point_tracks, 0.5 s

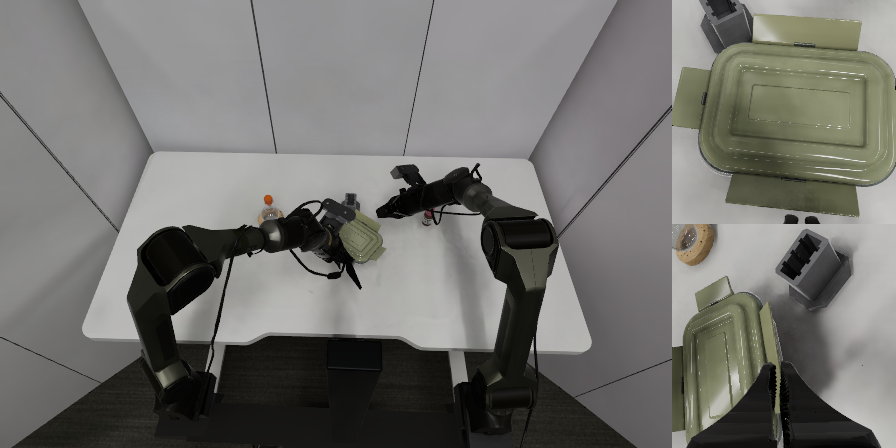R 117 -30 999, -70 24 67, 64 -19 74, 0. L -2 66 950, 24 24 94, 79 51 -34, 0. Camera 910, 0 -56 -83
0: (422.5, 198.4, 0.918)
1: (380.0, 212.8, 0.992)
2: (384.4, 211.4, 1.006)
10: (321.1, 241.2, 0.837)
11: (338.3, 253.6, 0.946)
12: (331.7, 249.2, 0.953)

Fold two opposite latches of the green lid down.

0: (414.5, 199.7, 0.930)
1: (372.2, 213.5, 1.000)
2: (376.5, 212.2, 1.016)
10: (321.0, 241.2, 0.837)
11: (338.2, 253.6, 0.946)
12: (331.6, 249.2, 0.953)
